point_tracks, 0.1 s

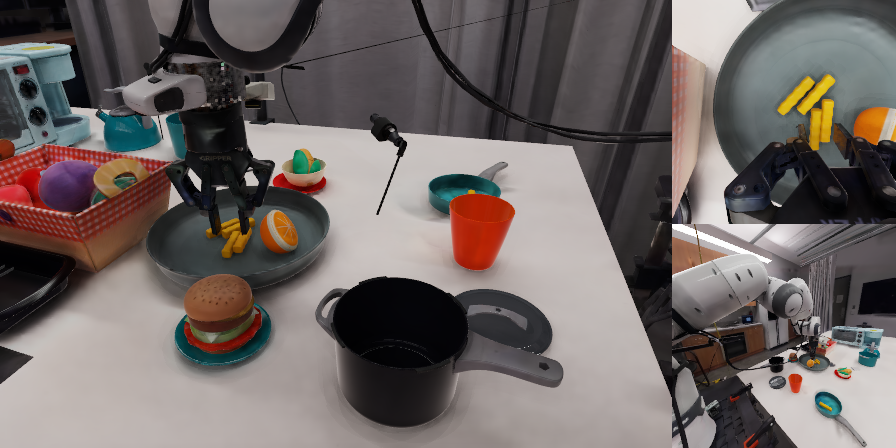R -145 1 601, 2 87 50, 100 1 -7, 37. Camera 339, -2 -87 -50
0: (216.2, 140.1, 0.540)
1: (210.0, 224.2, 0.602)
2: (250.7, 224.7, 0.599)

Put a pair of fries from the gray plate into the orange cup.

0: (215.6, 152.5, 0.546)
1: (209.9, 234.5, 0.608)
2: (250.1, 235.0, 0.604)
